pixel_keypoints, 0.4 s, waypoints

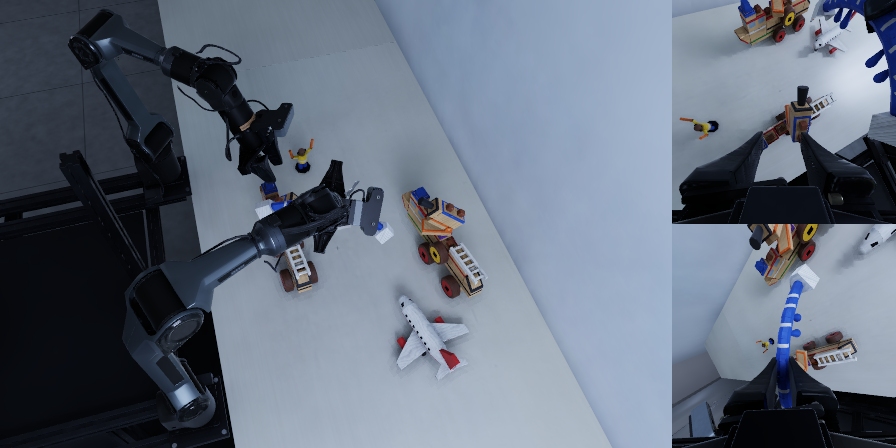R -6 -33 1050, 9 -5 99, -20 98 7, 15. L -130 -115 1149, 40 66 63, -19 74 -65, 49. Camera 1129, 0 -56 -83

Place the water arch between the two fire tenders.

R506426515526416508525432508 L412325529429416509444389516
